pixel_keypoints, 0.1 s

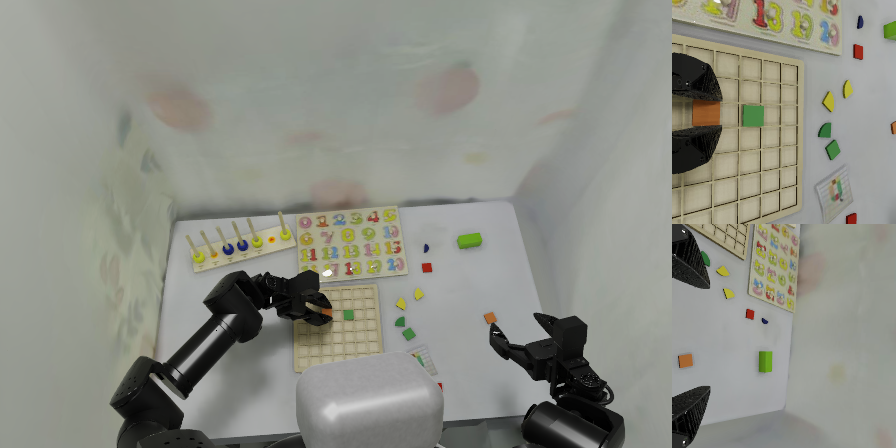R 380 202 1081, -19 -41 89, 97 -19 12, 92. L -20 234 1319, 66 34 67, 5 87 -49, 23. Camera 1287, -1 -50 -87

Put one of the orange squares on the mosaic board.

L461618505493643507492625503
